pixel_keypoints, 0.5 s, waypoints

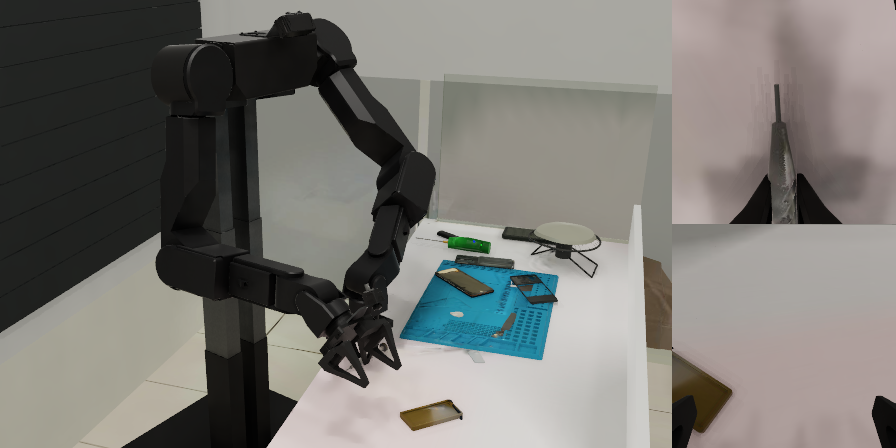R 73 248 1284, 63 69 -35, -59 13 -80, 99. L 55 271 1545, -1 95 33, -73 -23 64, 13. Base. Camera 797, 0 -94 -34

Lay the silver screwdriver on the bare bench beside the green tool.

L527607500522684501530689506 B500500500
